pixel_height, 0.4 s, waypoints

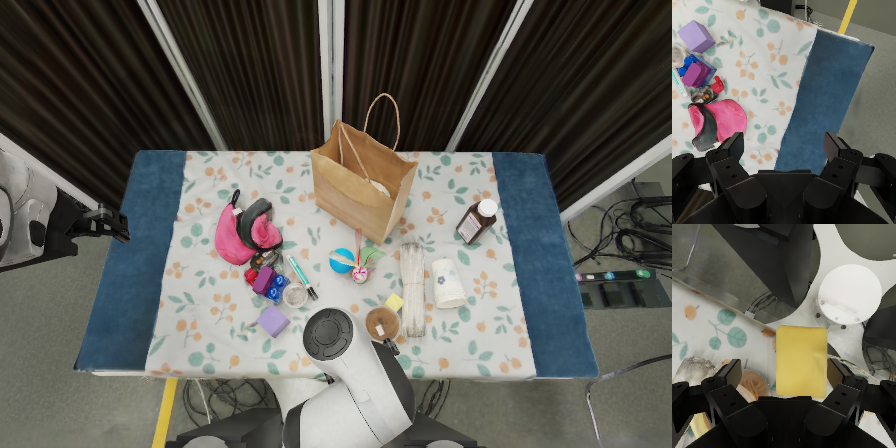R 48 797 13, 21 97 -11, -89 14 -43, 85. L -417 572 208, 0 100 0, -97 0 -26, 80. Camera 882, -2 92 39, 100 2 0

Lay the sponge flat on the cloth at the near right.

R360374078496501503501 L099243310500500500500
